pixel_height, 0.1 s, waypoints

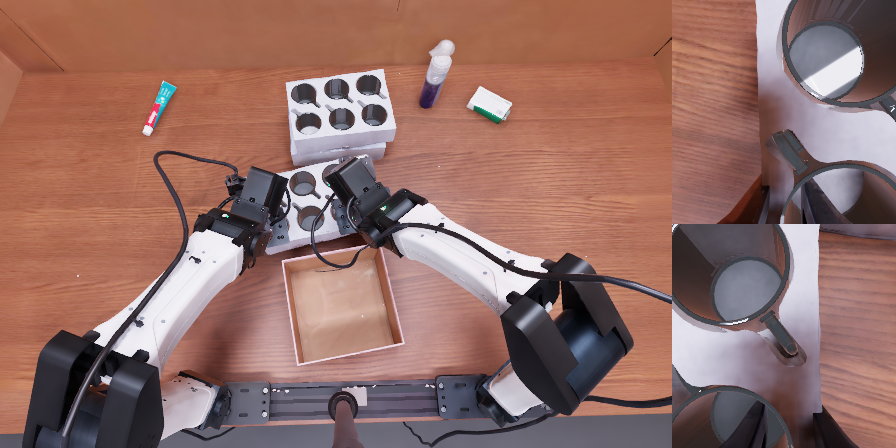R 40 716 291, -12 87 47, 97 0 25, 19. L -143 717 245, -8 92 38, 98 0 21, 15. Camera 795, 0 94 33, 100 0 0

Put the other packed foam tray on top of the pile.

R359194109508504502489 L259216104508499501494
